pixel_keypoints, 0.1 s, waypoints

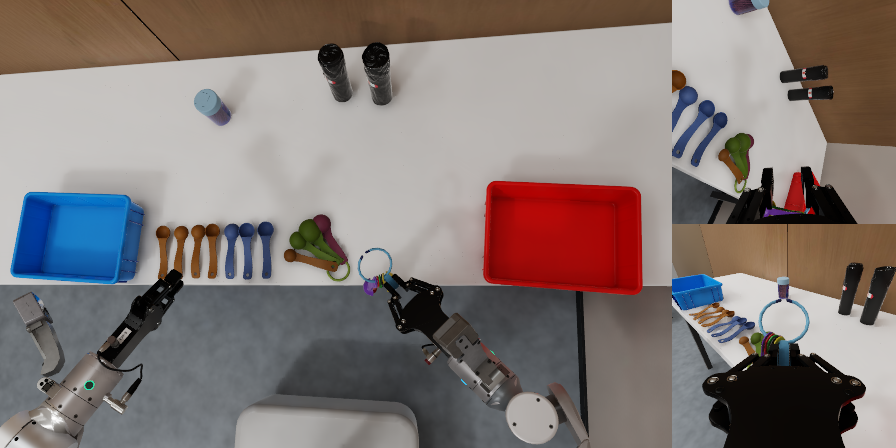R 91 94 718, -63 -61 48, 71 -71 2, 11. L -242 86 683, 48 -72 51, 22 -46 -86, 26. Camera 861, -17 -18 -97

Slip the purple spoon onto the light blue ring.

R639626535575562538584549538 L283690501339578498342595503
